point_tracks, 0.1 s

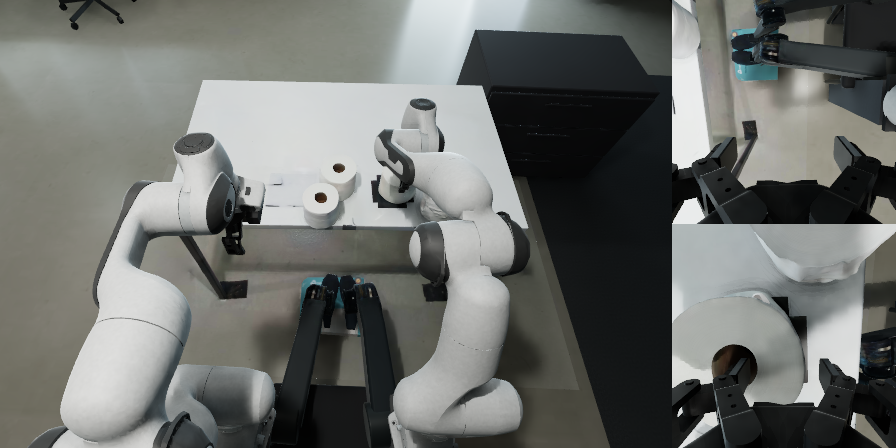R 223 -144 1269, -2 54 84, -4 84 -54, 61. L -229 29 926, 5 52 85, -4 86 -52, 85. Camera 1096, 2 -54 -84
0: (408.1, 157.3, 1.168)
1: (400.9, 172.5, 1.291)
2: (402.1, 191.1, 1.247)
10: (229.5, 208.9, 0.823)
11: (240.1, 254.6, 0.898)
12: (247.0, 217.8, 0.953)

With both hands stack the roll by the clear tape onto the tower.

0: (409.0, 152.8, 1.146)
1: (400.4, 168.2, 1.270)
2: (401.6, 187.2, 1.226)
10: (235.6, 196.7, 0.865)
11: (249.6, 241.5, 0.939)
12: (257.0, 206.9, 0.993)
